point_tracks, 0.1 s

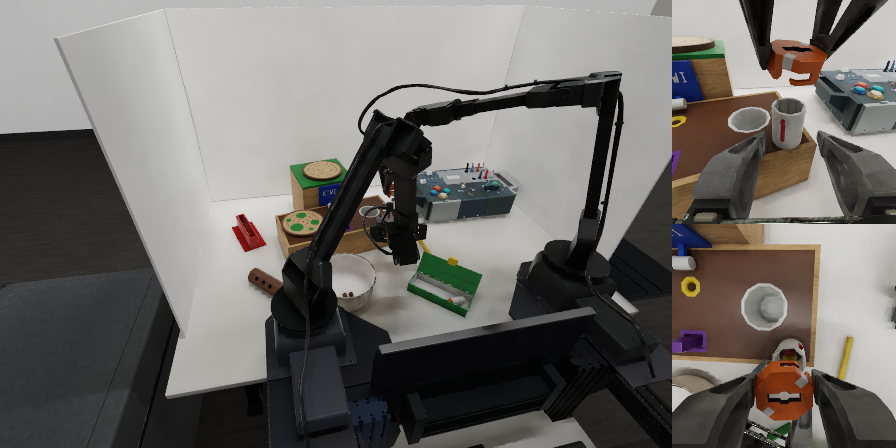R 163 -99 929, -14 72 68, 92 -16 35, 44. L 167 -14 950, 0 -44 90, 100 -2 0, 55. Camera 664, 0 -81 -59
0: (404.8, 152.7, 0.848)
1: (383.2, 190.7, 0.918)
2: (402.6, 188.0, 0.941)
10: (400.7, 239.0, 0.843)
11: (406.2, 218.8, 0.950)
12: (380.3, 219.3, 0.951)

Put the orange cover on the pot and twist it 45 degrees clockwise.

0: (404.8, 152.7, 0.848)
1: (390.0, 189.8, 0.926)
2: (396.0, 188.9, 0.933)
10: (398.7, 237.1, 0.854)
11: (404.1, 217.3, 0.962)
12: (378.4, 217.8, 0.962)
